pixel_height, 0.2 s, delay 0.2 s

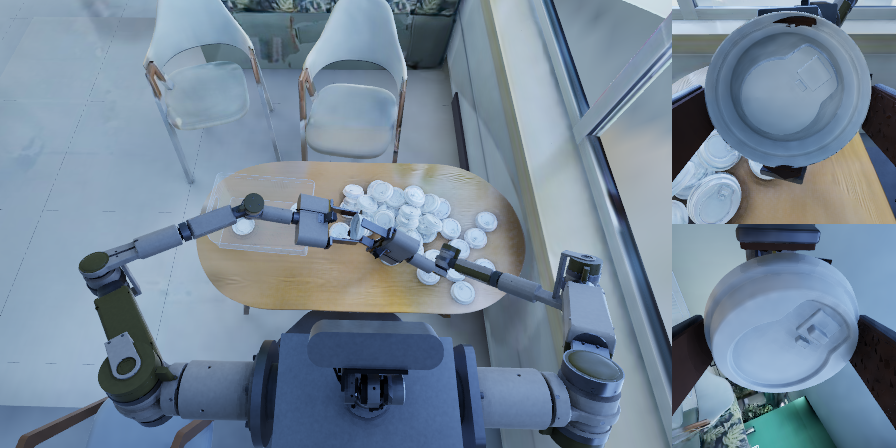R 55 1009 466, -85 -42 31, 43 -90 -5, 76. L 38 1004 467, 94 35 -2, -2 0 -100, 84. Camera 1268, -1 90 43, 100 1 0

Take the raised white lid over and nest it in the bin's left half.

R359229260500500500460 L353227268
